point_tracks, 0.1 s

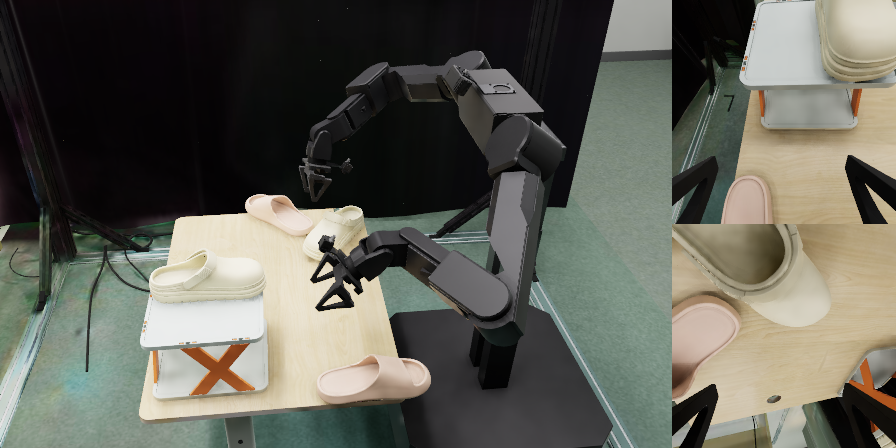R -71 -90 1811, -18 95 27, 25 31 -92, 99. L -38 150 1367, -80 57 20, -14 -51 85, 99. Camera 1122, 0 -83 -56
0: (318.7, 152.7, 1.779)
1: (307.2, 187.8, 1.865)
2: (315.9, 198.6, 1.756)
10: (362.7, 261.9, 1.343)
11: (315.4, 276.6, 1.418)
12: (321.8, 309.1, 1.317)

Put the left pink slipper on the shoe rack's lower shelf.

0: (320.0, 157.8, 1.758)
1: (308.9, 190.5, 1.854)
2: (326.1, 205.0, 1.757)
10: (393.8, 278.0, 1.355)
11: (342.4, 288.6, 1.424)
12: (351.6, 322.6, 1.322)
